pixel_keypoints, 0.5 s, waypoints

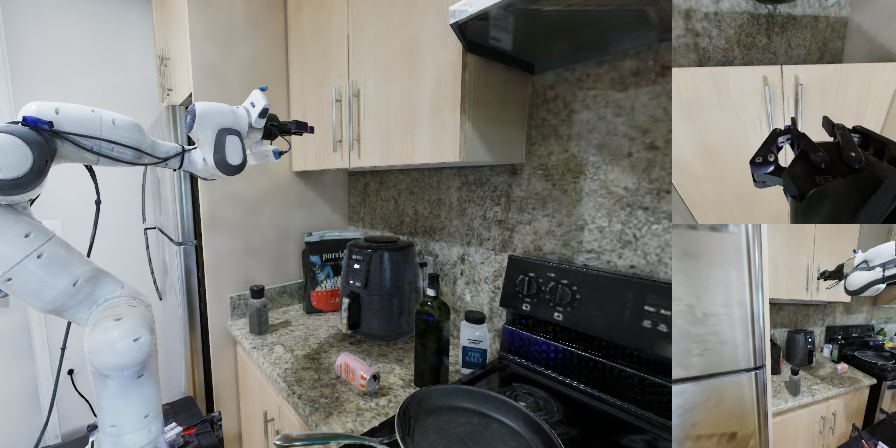R -93 -281 1001, 71 -10 69, -70 -8 71, 50. Camera 552, -2 -99 -13

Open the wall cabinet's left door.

R472360593508363585491367587
